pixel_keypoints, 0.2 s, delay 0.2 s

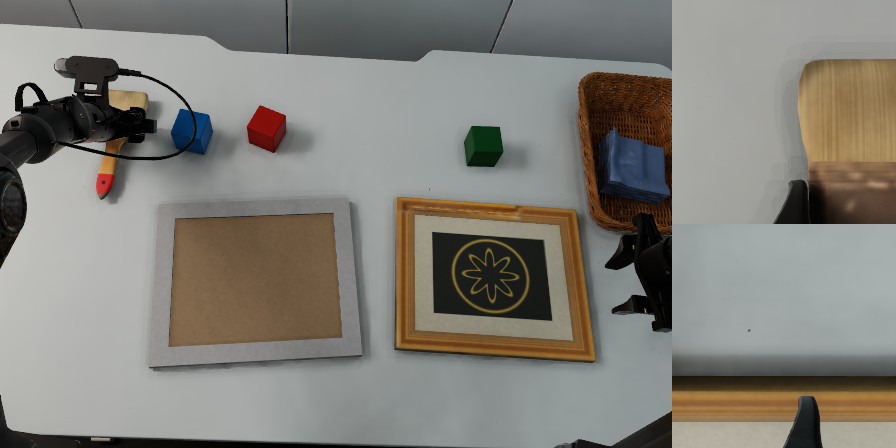R 416 92 851, -22 41 89, -5 90 -43, 63. L -364 -168 964, -3 -15 99, 100 7 5, 74. Camera 852, 6 -42 -91

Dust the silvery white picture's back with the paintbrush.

R842550500777553501786637499 L246341380297374396264355400
